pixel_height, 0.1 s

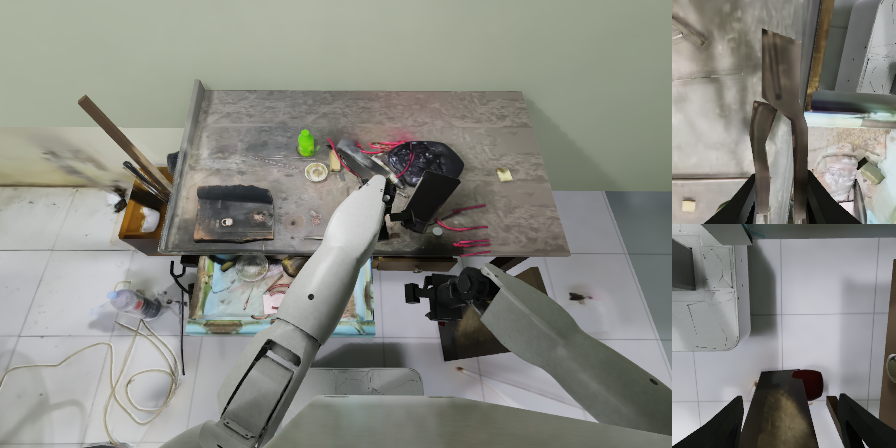R 234 858 168, -26 97 1, 2 -1 100, 59. L 87 814 329, 2 100 -8, 9 -8 -99, 28. Base. Head 0 66. Camera 879, 0 91 41, 100 0 0

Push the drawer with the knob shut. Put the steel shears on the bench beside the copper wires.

R428303021500500500501 L383233058501508501472 B500500500
